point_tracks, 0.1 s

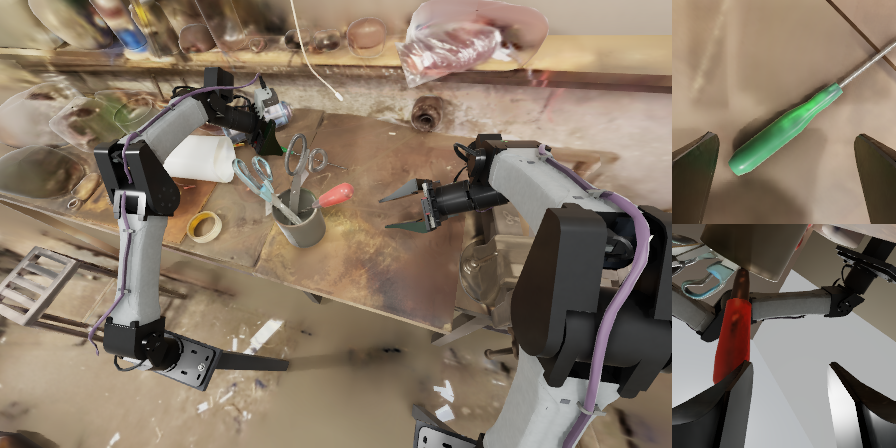R 106 -23 525, -81 18 55, 21 98 -2, 46. L -183 -246 805, 75 3 66, 43 73 -52, 84. Camera 590, -14 -49 -86
0: (454.4, 198.0, 0.459)
1: (386.3, 195.9, 0.526)
2: (393.4, 228.8, 0.525)
10: (235.6, 132.0, 0.726)
11: (280.9, 152.6, 0.778)
12: (270.1, 132.8, 0.833)

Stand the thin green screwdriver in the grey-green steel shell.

0: (454.4, 198.0, 0.459)
1: (386.3, 195.6, 0.526)
2: (393.5, 229.1, 0.525)
10: (239.5, 134.4, 0.737)
11: (284.0, 154.1, 0.790)
12: (273.2, 133.8, 0.842)
